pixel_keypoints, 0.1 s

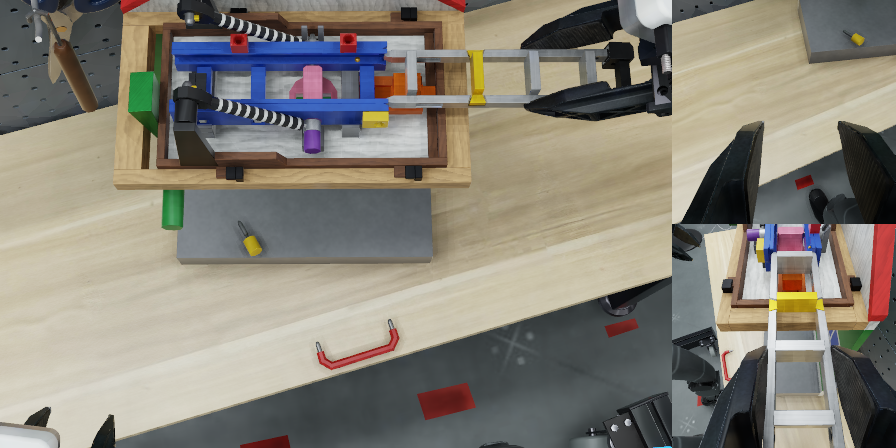R 126 -91 554, -87 14 48, 0 -96 27, 35. L -185 142 639, 8 -60 80, 99 11 -2, 41. Camera 791, 0 -26 -96

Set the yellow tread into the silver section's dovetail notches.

R883209500693303508691258491 L177924500285808500194792500
